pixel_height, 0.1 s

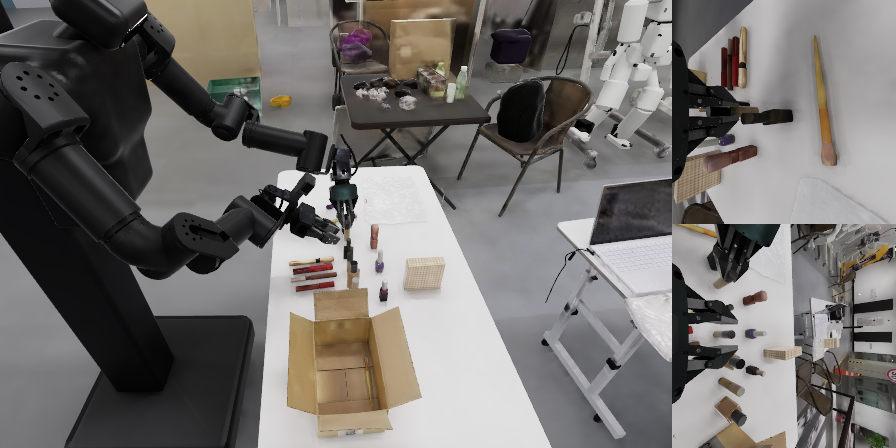R -7 715 806, 84 54 0, 0 0 -100, 30. L 32 782 934, 10 83 -55, 98 0 18, 12. Camera 860, 0 64 77, 100 0 0

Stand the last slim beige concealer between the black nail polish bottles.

R334235145500500500501 L346226071499500500488
